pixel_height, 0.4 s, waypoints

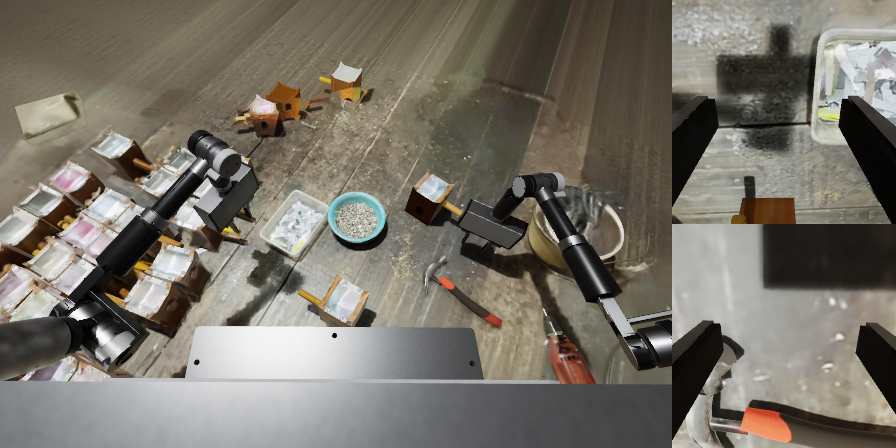R 418 875 419, 1 100 -1, 87 -1 -50, 53. L -250 741 420, 0 100 -1, 50 0 86, 48. Base. Camera 968, 0 87 49, 100 0 0

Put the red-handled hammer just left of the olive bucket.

R466256084499447500500 L242222226500500500499 B500500500
